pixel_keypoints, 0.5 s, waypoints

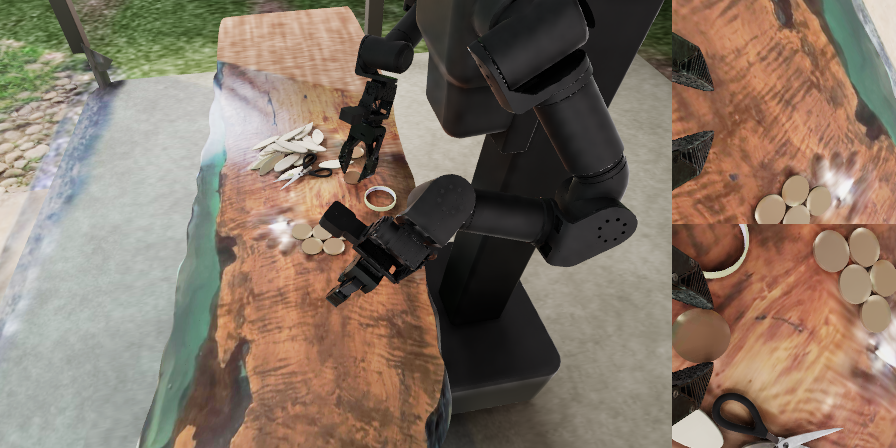R 47 -135 1317, -28 84 47, -73 -50 46, 53. L 1 134 956, -42 40 81, 50 -64 58, 40. Camera 917, 0 -66 -75

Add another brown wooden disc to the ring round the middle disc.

R507402452515469456492463438 L528569500507582498494610502
